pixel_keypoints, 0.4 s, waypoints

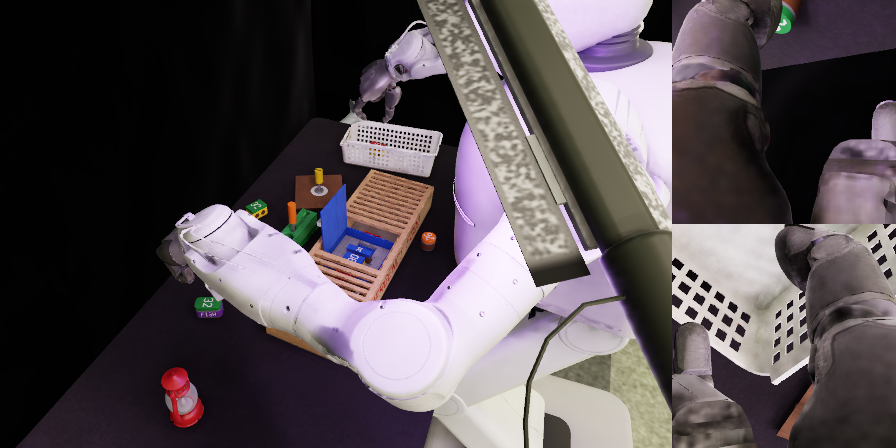R 108 -295 1356, 10 49 86, 95 22 -24, 46, tips -52 -67 201, -50 -124 201, -26 -77 96, -5 -81 91, 14 -87 80. L -235 69 923, 7 49 87, -97 -16 17, 60, tips -49 61 200, -48 131 199, -22 72 103, -2 75 100, 16 82 88. Camera 804, 1 -75 -66

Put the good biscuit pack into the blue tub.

R497289432478348418499360420t500500500i500500500 L353509500354549501395561500t500501500i500500500l500500500
